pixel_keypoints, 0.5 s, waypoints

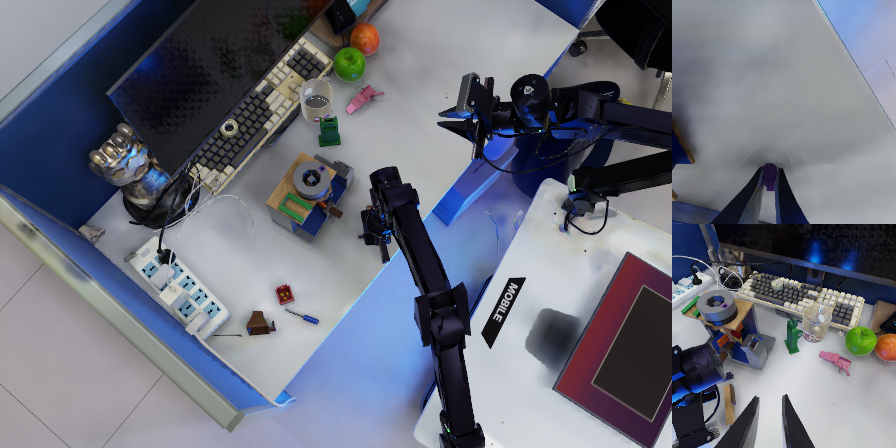R 211 -202 1146, -86 -6 50, 22 -94 27, 15. L 73 25 1363, -26 30 92, 15 95 -27, 9. Camera 1332, 0 -27 -96

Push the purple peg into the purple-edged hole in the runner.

R670342500606359499609331501 L539491424528496441523484433
